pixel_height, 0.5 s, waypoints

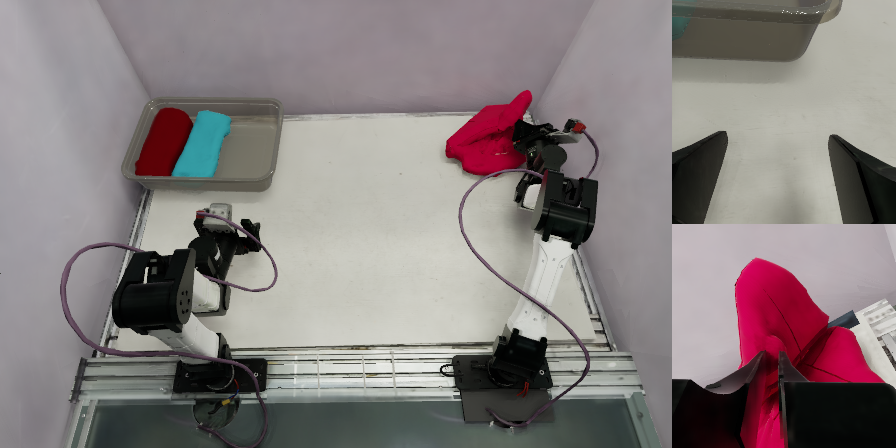R 484 848 807, 10 -16 98, 80 60 2, 9. L -268 889 524, 12 18 98, 99 -9 -10, 82. Camera 956, -2 86 51, 100 3 0

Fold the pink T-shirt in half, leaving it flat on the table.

R523125112501508499491 L239224067
